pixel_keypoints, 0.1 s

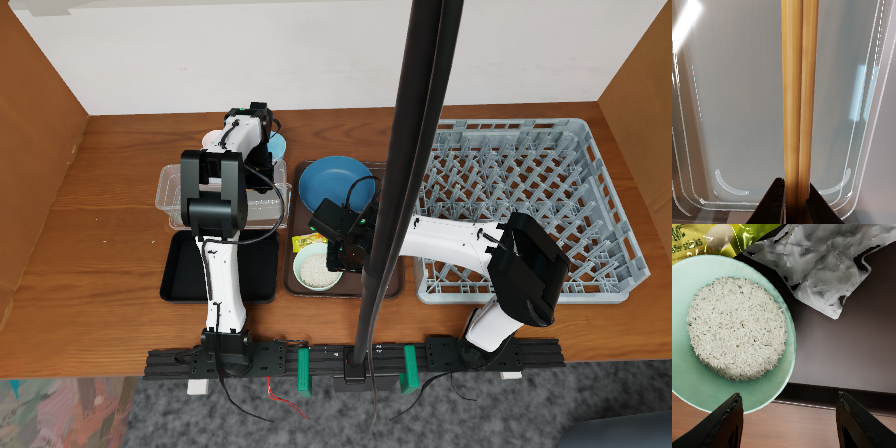R 20 86 881, -15 31 94, 99 10 12, 43. L -191 -92 1036, -6 48 88, -5 -88 48, 7. Camera 914, -1 -50 -87

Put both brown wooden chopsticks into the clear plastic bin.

R519540505497558505522562504 L422414516427453511427462514
